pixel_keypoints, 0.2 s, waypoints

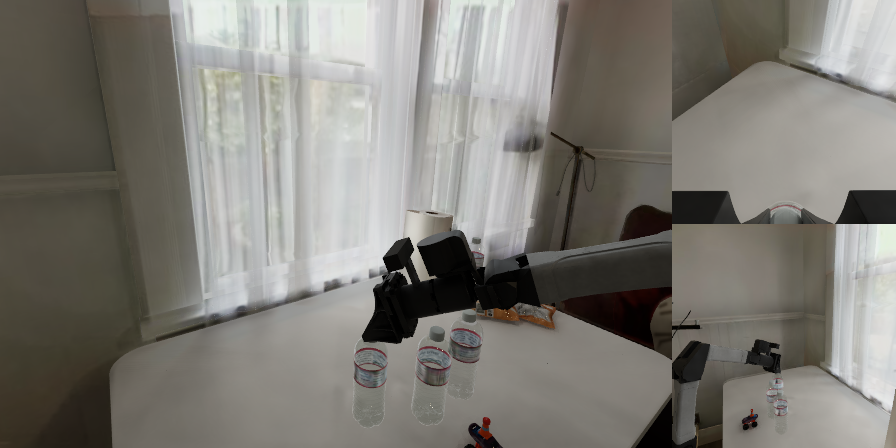R 64 201 596, -83 31 47, 40 -25 88, 24. Camera 551, 1 -96 -28

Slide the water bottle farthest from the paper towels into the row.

R630652408554671420556661388
